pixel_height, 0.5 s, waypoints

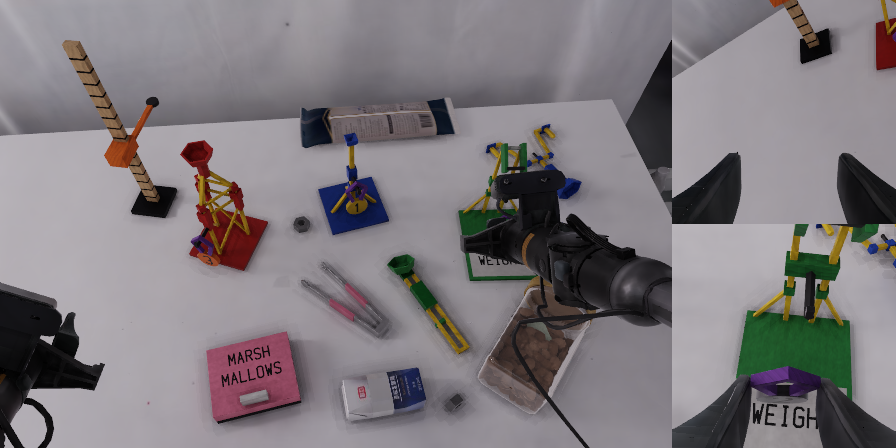R 214 617 419, -4 71 70, 100 -1 7, 35. L -339 505 243, -19 53 83, 87 48 -12, 48. Camera 707, -3 82 58, 100 4 0

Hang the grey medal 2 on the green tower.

R510216085501508500494 L064334209490501446501
